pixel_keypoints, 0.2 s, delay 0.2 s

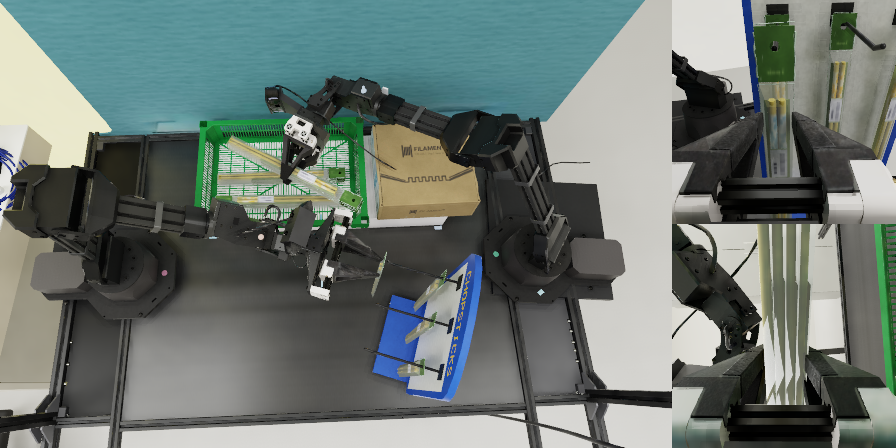R -97 -93 878, -48 86 -16, 7 22 97, 21. L 66 72 773, 96 27 -9, -28 91 -31, 21. Camera 1032, 0 -33 -95

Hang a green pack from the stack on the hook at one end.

R480352500448424503452432497 L478537504544575509546558501
